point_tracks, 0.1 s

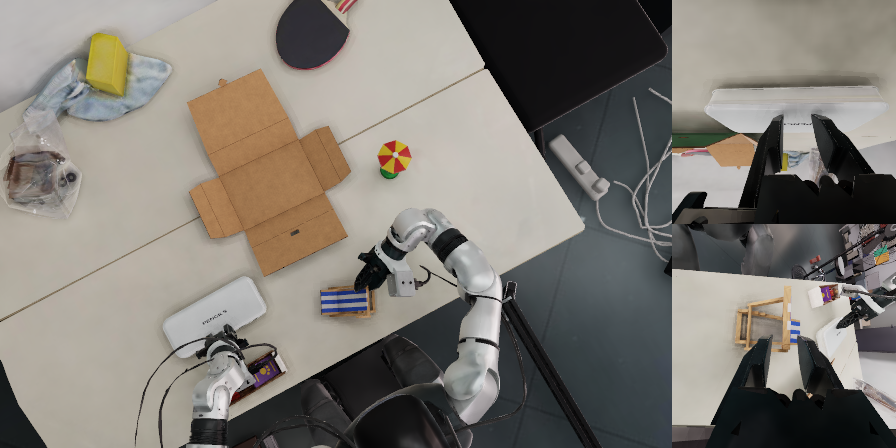R 55 125 1266, -48 71 52, -77 -7 -63, 27. L -234 217 1289, -26 -28 92, -86 51 -8, 30. Camera 1354, 0 -14 -99
0: (396.3, 245.5, 1.204)
1: (372.6, 287.6, 1.281)
2: (354.9, 287.5, 1.251)
10: (224.9, 361.1, 1.178)
11: (208.2, 338.9, 1.287)
12: (230.1, 325.9, 1.291)

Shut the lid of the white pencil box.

0: (396.3, 245.6, 1.204)
1: (372.8, 287.6, 1.281)
2: (354.6, 287.4, 1.251)
10: (224.9, 361.0, 1.178)
11: (208.2, 338.8, 1.287)
12: (230.0, 325.9, 1.291)
